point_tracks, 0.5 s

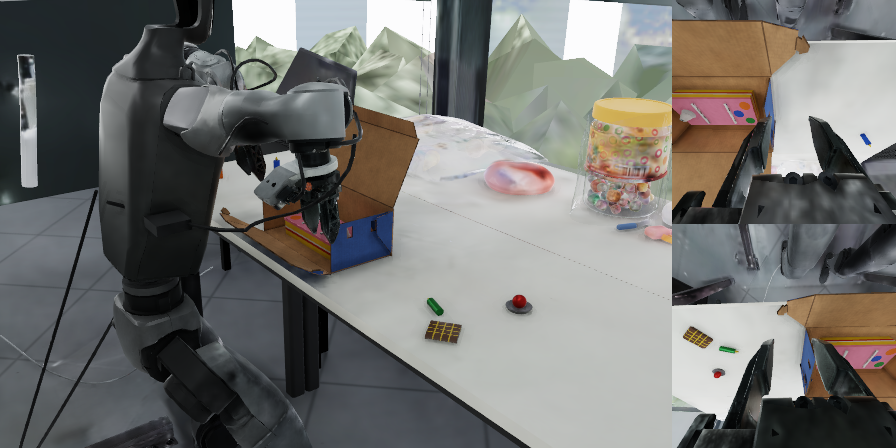R -20 11 1010, 10 90 42, -55 -30 78, 42. L -148 -93 1241, 22 84 49, -56 -30 77, 41. Camera 479, -1 -93 -37
0: (312.6, 154.3, 0.959)
1: (333.9, 238.3, 0.986)
2: (311.3, 225.3, 1.034)
10: (234.5, 110.9, 1.182)
11: (246.0, 168.4, 1.264)
12: (262.0, 176.7, 1.218)

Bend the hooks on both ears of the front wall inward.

0: (307.2, 170.1, 0.960)
1: (326.5, 254.5, 0.985)
2: (303.3, 240.8, 1.033)
10: (217.9, 129.6, 1.179)
11: (219.5, 189.9, 1.252)
12: (235.0, 199.5, 1.205)
